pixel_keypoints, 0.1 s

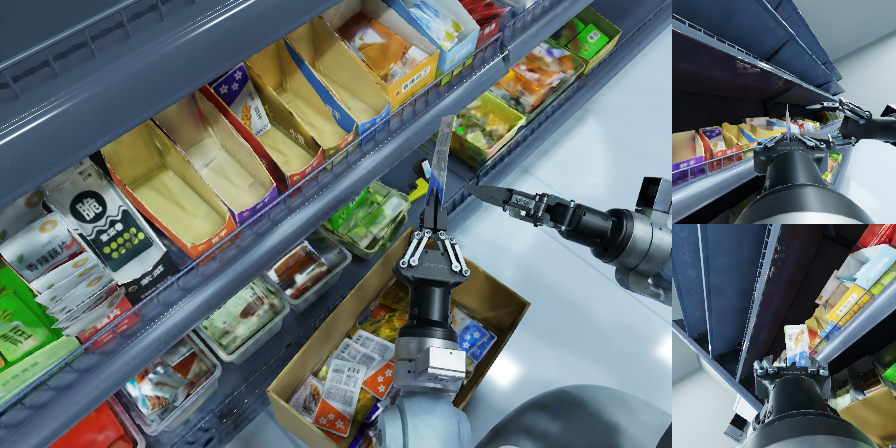R 179 -45 681, -95 -32 -6, -3 -9 100, 77. L 128 -38 699, 11 -93 35, 99 14 7, 5. Camera 1179, 0 -53 -85

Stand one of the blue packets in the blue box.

R722496518647452523626452515 L599575483610441480594438481
